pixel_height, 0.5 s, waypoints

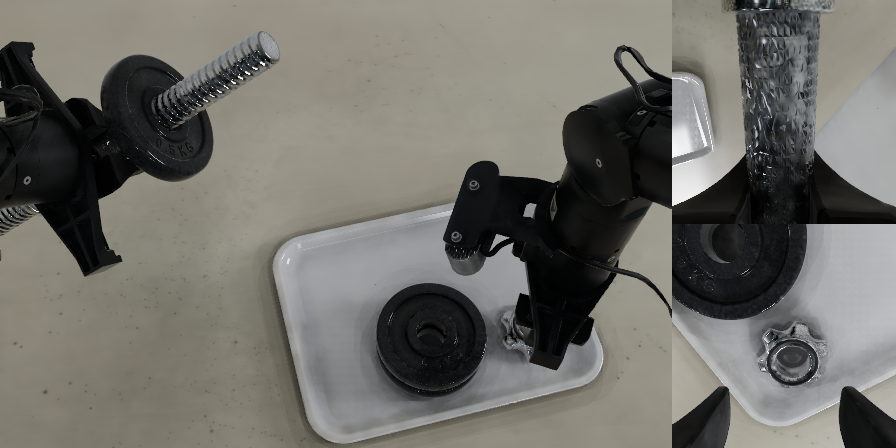R 171 628 276, 0 100 -3, 33 3 94, 59. L -158 531 357, 46 70 54, -40 -39 83, 21. Camera 707, 0 87 49, 100 0 0

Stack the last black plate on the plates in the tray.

R517291085508508509501 L126151176500500500479
